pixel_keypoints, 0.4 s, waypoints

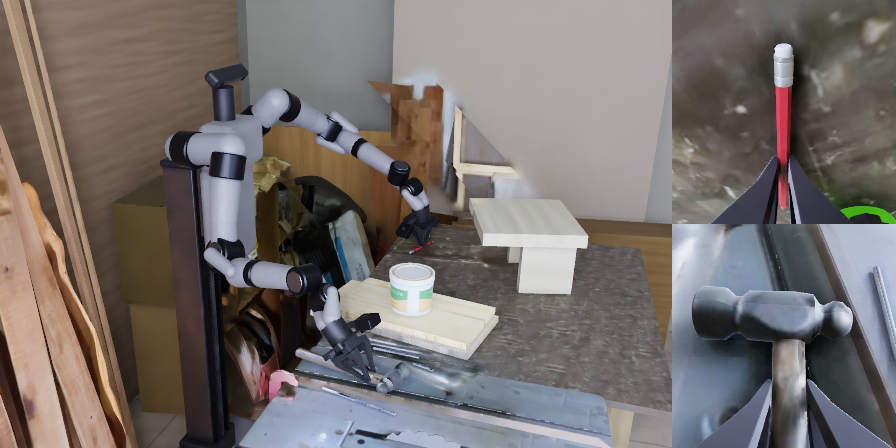R 69 320 1454, 60 79 -15, -56 28 -78, 21. L 276 62 2173, 12 88 46, -75 -22 62, 6. Camera 815, 0 -94 -34

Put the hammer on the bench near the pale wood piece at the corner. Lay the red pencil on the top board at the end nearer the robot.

R499631493535696487530702499 L585457491585507490589509492
